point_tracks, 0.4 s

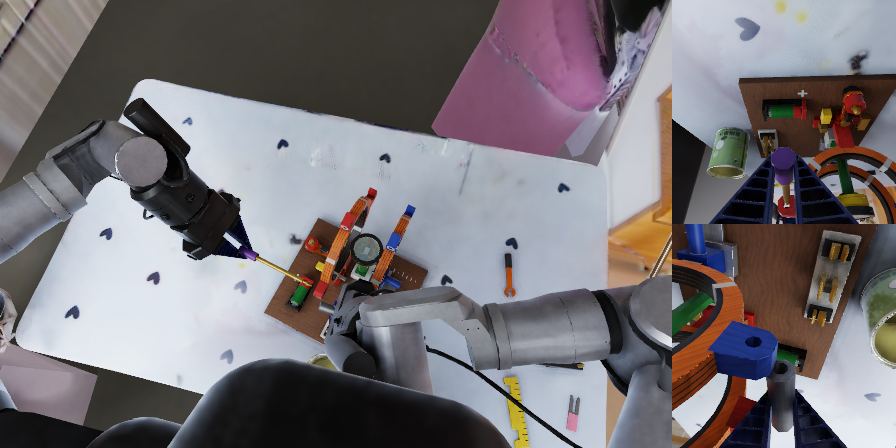R -1 151 755, -17 6 98, -32 94 -11, 17. L -166 50 794, 40 52 76, 46 -83 32, 16. Camera 915, 0 -37 -93
0: (349.3, 322.7, 0.637)
1: (339.0, 301.1, 0.757)
2: (332.2, 321.5, 0.753)
10: (203.4, 216.4, 0.703)
11: (250.0, 243.2, 0.800)
12: (239.5, 259.8, 0.788)

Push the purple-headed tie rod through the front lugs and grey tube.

0: (348.6, 321.0, 0.638)
1: (338.9, 303.2, 0.757)
2: (334.5, 314.0, 0.755)
10: (203.6, 216.3, 0.703)
11: (247.7, 246.8, 0.797)
12: (241.9, 256.0, 0.791)
